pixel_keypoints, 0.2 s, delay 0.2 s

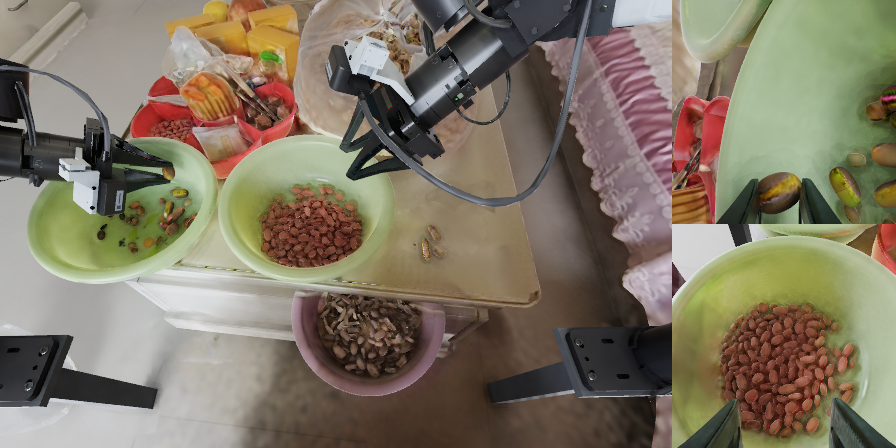R 22 -80 391, -70 49 51, -17 -81 56, 43. L -253 -76 474, 78 4 62, -30 89 33, 21. Camera 437, 1 -53 -85

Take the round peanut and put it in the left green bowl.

R657326468579471509563407513 L220419514319473520327440538
